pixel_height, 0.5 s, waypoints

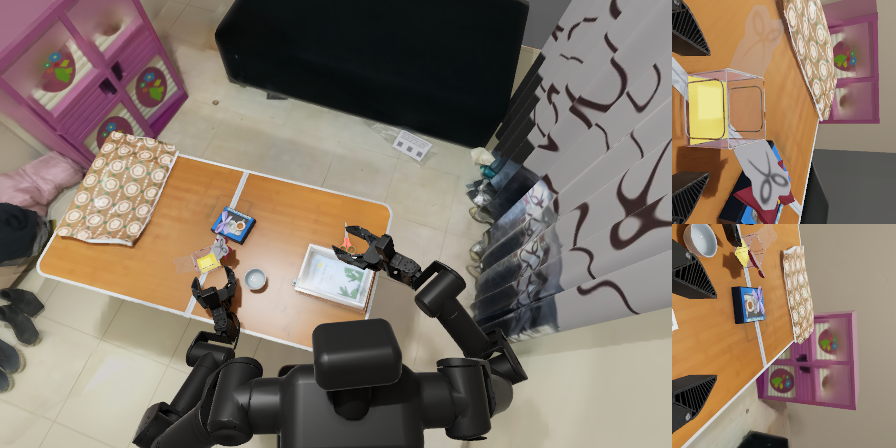R 23 1075 417, -79 32 53, 56 1 83, 69. L -431 1275 367, -40 31 86, 91 2 41, 98. Camera 1317, 1 92 39, 100 -1 0

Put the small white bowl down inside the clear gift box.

R341237242500500500501 L219275089456559521499
